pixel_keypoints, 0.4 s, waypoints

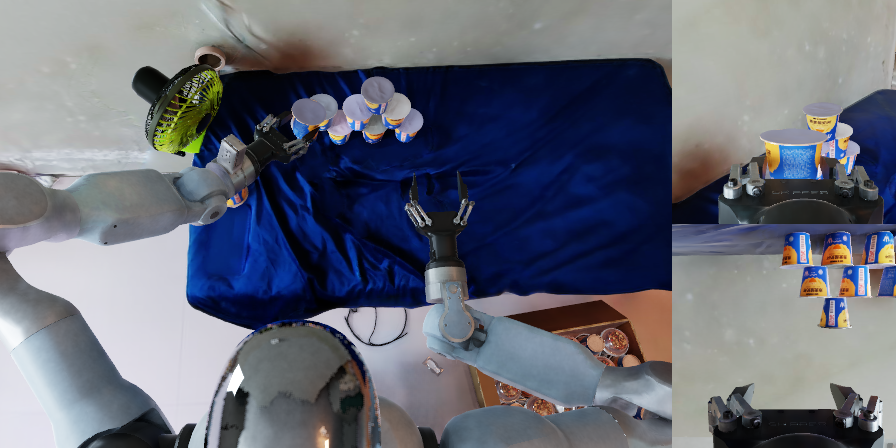R 193 -95 1083, -4 -96 29, -100 3 -2, 82. L -60 -213 1159, 61 -55 57, 75 64 -18, 57. Camera 1159, 0 -41 -91

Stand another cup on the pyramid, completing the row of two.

R605516500627425500571428500 L453356533501317514484297512
